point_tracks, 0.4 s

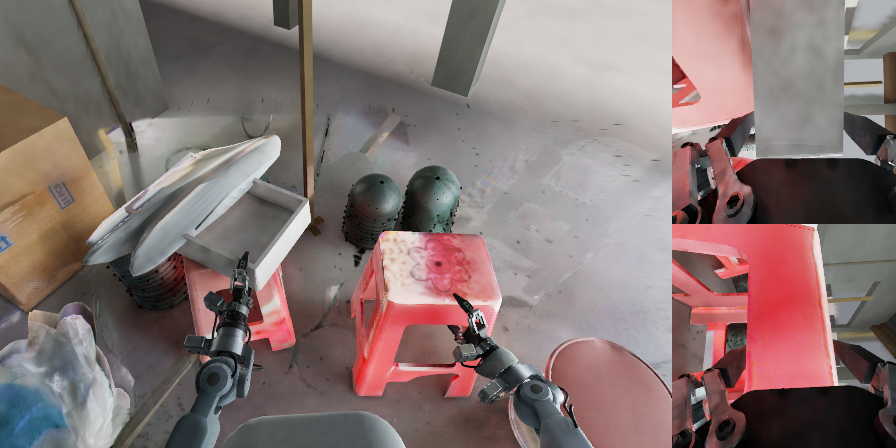R 294 210 1075, -52 -67 54, 5 -65 -76, 101. L -218 100 1031, 7 -75 66, 6 -65 -75, 101. Camera 1354, 5 -65 -75
0: (480.5, 341.6, 1.011)
1: (442.4, 315.1, 1.121)
2: (454.6, 291.8, 1.029)
10: (238.5, 306.0, 0.952)
11: (246.9, 249.2, 0.985)
12: (251.8, 277.3, 1.077)

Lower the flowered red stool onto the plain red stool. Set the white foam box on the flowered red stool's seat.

0: (478.5, 339.0, 1.015)
1: (440.7, 312.9, 1.125)
2: (452.6, 289.5, 1.033)
10: (239.2, 303.3, 0.957)
11: (247.5, 246.8, 0.990)
12: (252.4, 275.1, 1.081)
